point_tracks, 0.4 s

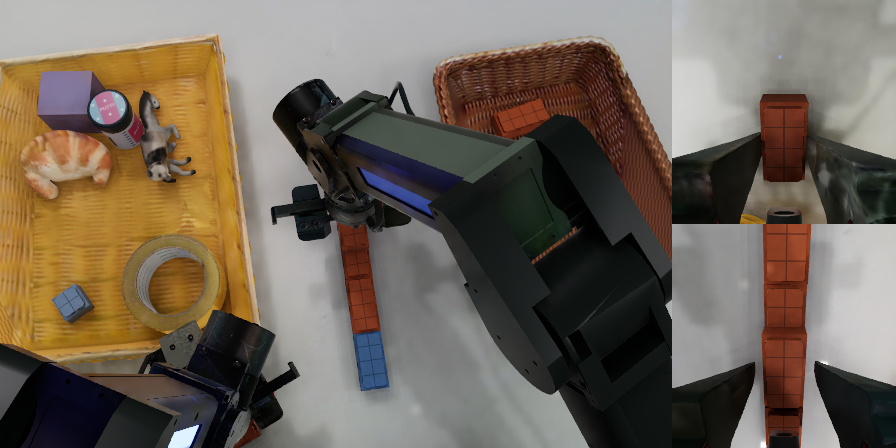R 18 -1 792, 1 26 96, -99 15 -3, 47. L -112 214 753, 0 27 96, -86 48 -14, 31. Camera 802, 0 -26 -97
0: (352.7, 191.2, 0.676)
1: (380.2, 218.7, 0.793)
2: (323.3, 227.4, 0.791)
10: (216.1, 417.2, 0.637)
11: (214.0, 429.5, 0.749)
12: (254.9, 405.3, 0.756)

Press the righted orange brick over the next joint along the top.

0: (360.4, 176.5, 0.648)
1: (387.7, 208.0, 0.764)
2: (328.4, 214.3, 0.763)
10: (225.5, 395.8, 0.580)
11: (234.5, 403.7, 0.694)
12: (252.3, 394.4, 0.696)
